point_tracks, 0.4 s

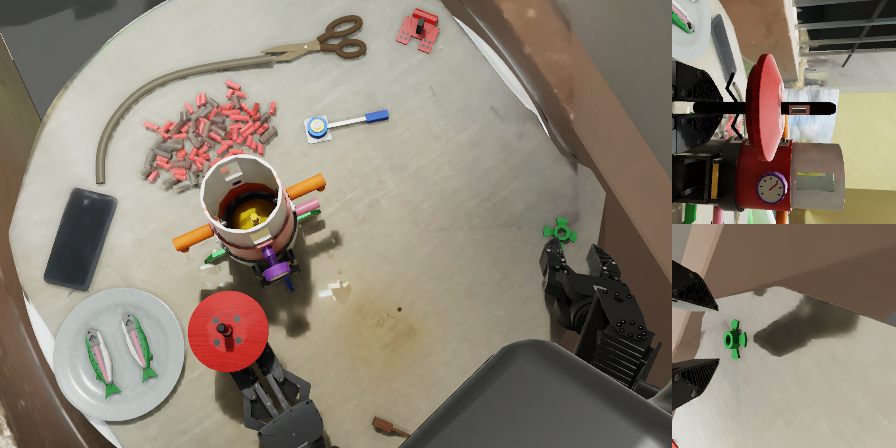R 319 37 963, 13 -45 88, -98 -19 4, 46. L -124 146 898, -54 -82 18, 84 -53 12, 12. Camera 1005, 0 -22 -98
0: (585.5, 298.9, 0.857)
1: (593.3, 255.8, 0.962)
2: (545.2, 246.4, 0.964)
10: (287.9, 421.1, 0.876)
11: (249.0, 332.1, 0.900)
12: (227.6, 345.7, 0.896)

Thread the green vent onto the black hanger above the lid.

0: (581.9, 288.5, 0.878)
1: (589.8, 247.5, 0.982)
2: (542.9, 238.3, 0.985)
10: (288.2, 421.1, 0.876)
11: (245.2, 334.6, 0.899)
12: (231.7, 343.2, 0.897)
